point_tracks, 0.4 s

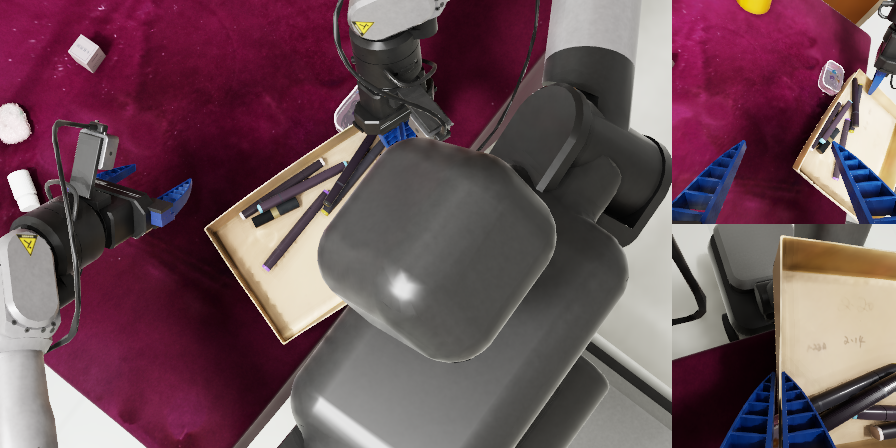R 95 -106 1441, 17 65 74, -81 52 -26, 6. L -237 -57 1311, 48 -41 78, 88 23 -42, 89. Camera 1492, 0 -15 -99
0: (390.9, 88.9, 1.352)
1: (408.7, 146.3, 1.444)
2: (394.6, 155.1, 1.438)
10: (95.9, 217.1, 1.218)
11: (190.2, 189.6, 1.288)
12: (124.4, 172.0, 1.334)

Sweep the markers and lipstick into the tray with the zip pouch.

0: (364.3, 111.2, 1.347)
1: (379.3, 169.6, 1.439)
2: (367.7, 175.8, 1.434)
10: (96.0, 217.3, 1.218)
11: (190.8, 189.9, 1.288)
12: (123.9, 172.1, 1.335)
